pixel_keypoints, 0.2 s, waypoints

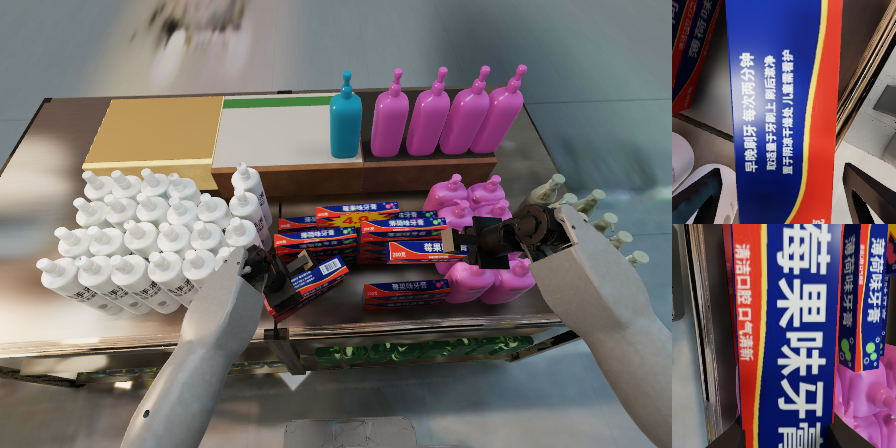R 274 60 717, -28 27 92, -2 -96 28, 32. L -120 163 820, 22 40 89, 48 75 -46, 74. Base. Head 0 58. Camera 934, 1 -52 -85

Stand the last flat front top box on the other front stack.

R667522500627553503625529497 L432580517457620518443577512 B500500500 E500500
